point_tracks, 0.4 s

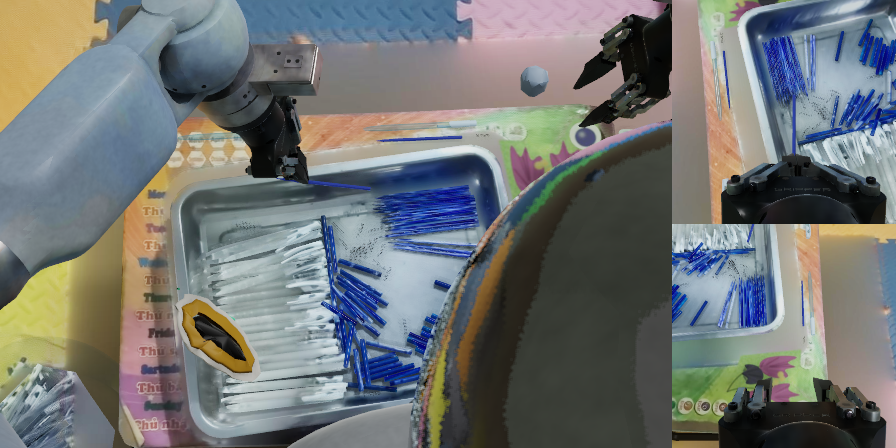R 270 -132 1133, -41 36 84, -6 -93 37, 45. L -35 -50 1142, 29 38 88, -12 92 -36, 2. Camera 1130, 0 -36 -93
0: (657.3, 48.5, 1.033)
1: (588.1, 129.9, 1.122)
2: (579.5, 77.2, 1.145)
10: (265.1, 128.0, 1.037)
11: (302.5, 187.7, 1.138)
12: (305.1, 169.4, 1.146)

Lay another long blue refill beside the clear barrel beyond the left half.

0: (657.5, 48.5, 1.033)
1: (588.3, 129.8, 1.122)
2: (579.7, 77.3, 1.145)
10: (176.3, 80.0, 1.069)
11: (221.6, 136.5, 1.173)
12: (221.4, 120.6, 1.180)
